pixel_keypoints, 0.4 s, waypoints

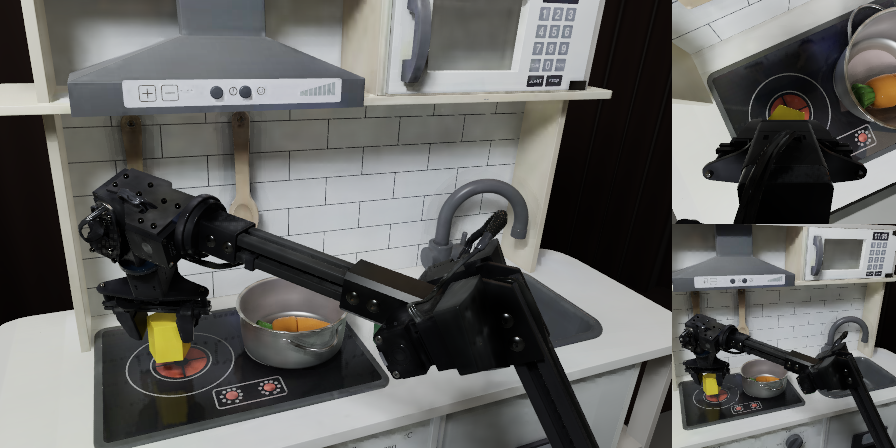R -166 98 529, -1 74 68, 100 4 -3, 37. Camera 351, 4 -93 -38

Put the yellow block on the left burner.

R303544513321668513341669516
